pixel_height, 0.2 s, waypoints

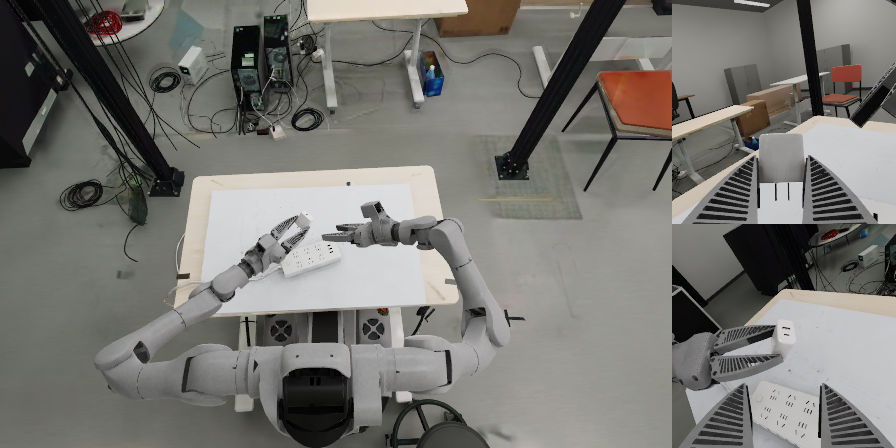R -22 1193 637, -78 55 29, 58 46 68, 70. L -132 1224 685, 64 19 75, 73 18 -66, 47. Camera 1375, -1 87 49, 100 1 0

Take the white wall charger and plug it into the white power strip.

R327221196494492508499 L307227155514504490455
